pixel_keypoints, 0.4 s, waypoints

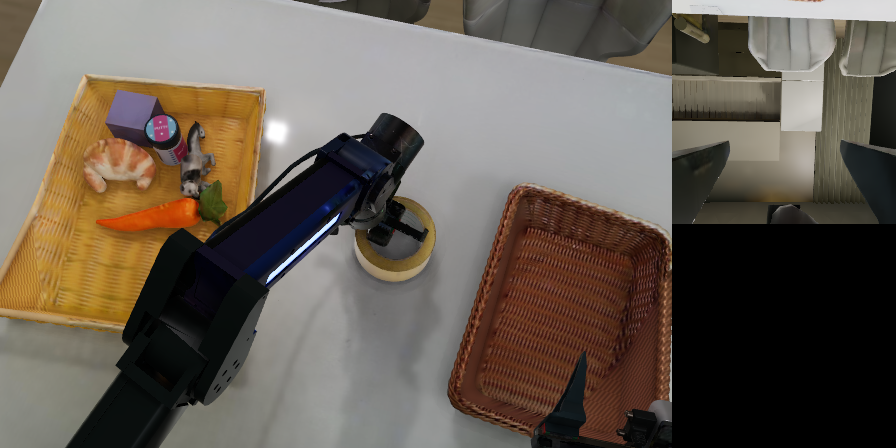R 269 137 600, 19 -82 54, -98 -17 9, 84. L 42 -3 917, 10 19 98, -88 -45 18, 18. Camera 895, 0 -35 -94

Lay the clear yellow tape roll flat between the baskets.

L524468506522490504535500508
